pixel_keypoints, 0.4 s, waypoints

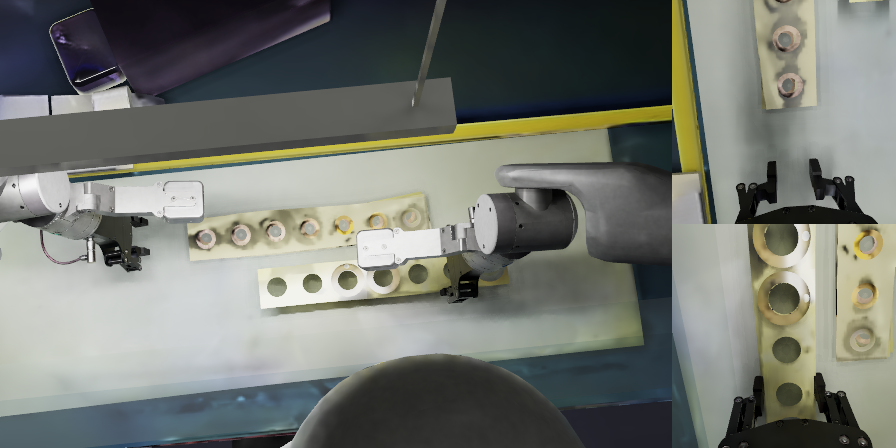R 140 56 1086, -18 23 96, -10 -97 22, 46. L -249 16 1089, 25 19 95, 10 97 -22, 31. Camera 1118, 0 -22 -98

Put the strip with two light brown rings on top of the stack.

R602499507577564507573500505 L255490500305544501303491500
